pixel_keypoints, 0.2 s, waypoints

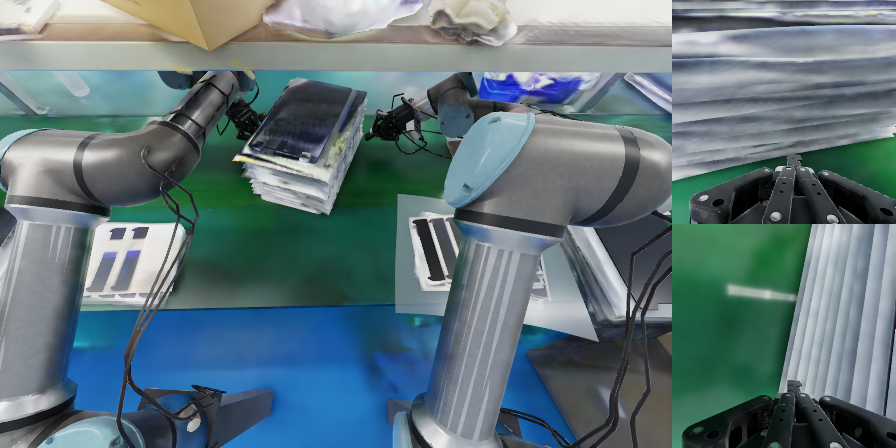R 107 -288 860, -76 24 60, -64 -39 -66, 0. L -224 -263 863, 61 69 39, -54 72 -43, 0. Camera 654, 1 -50 -87

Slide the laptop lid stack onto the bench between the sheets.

R566336518535365512532359513 L405335500
